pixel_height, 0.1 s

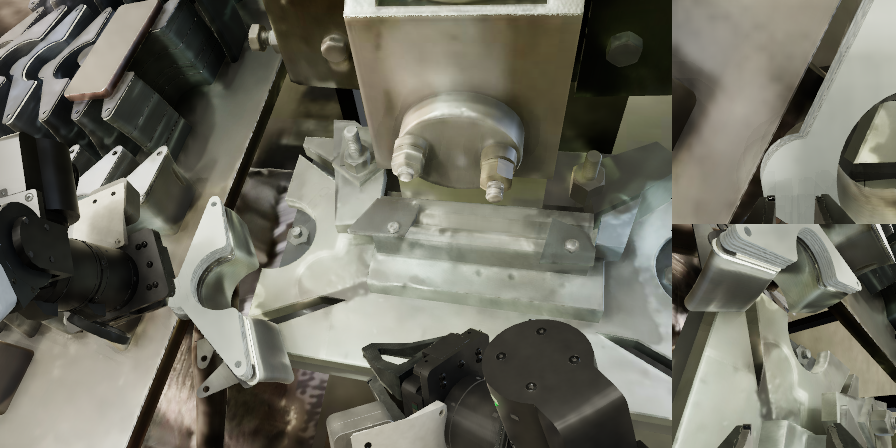R -56 468 161, -72 42 55, 0 -80 61, 25. L -286 500 275, 3 93 38, 97 -12 23, 13. Camera 606, -16 82 54, 98 19 0

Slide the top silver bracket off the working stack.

R333346146526475507499 L159287106500500500499
